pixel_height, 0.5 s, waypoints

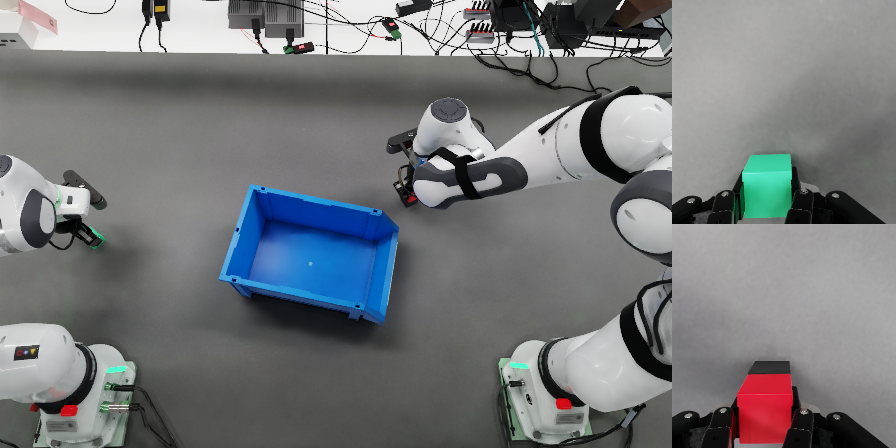R 235 988 516, 0 100 1, 90 0 43, 37. L -608 1014 389, 0 100 0, 78 0 -62, 37. Camera 1037, 3 92 39, 100 -3 0

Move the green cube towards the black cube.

R413194047499500499537 L092238021499499500463
